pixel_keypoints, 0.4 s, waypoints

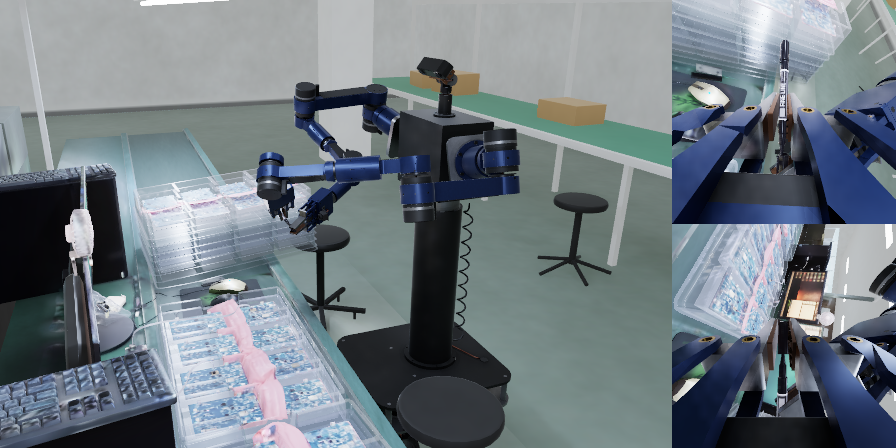R -120 13 1737, -52 50 -70, -3 -82 -57, 10. L -161 -28 1777, 0 39 92, 86 -47 20, 8. Camera 859, 0 -94 -34

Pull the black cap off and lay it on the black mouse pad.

R482480498461512496461505499 L443461500450484499444489501
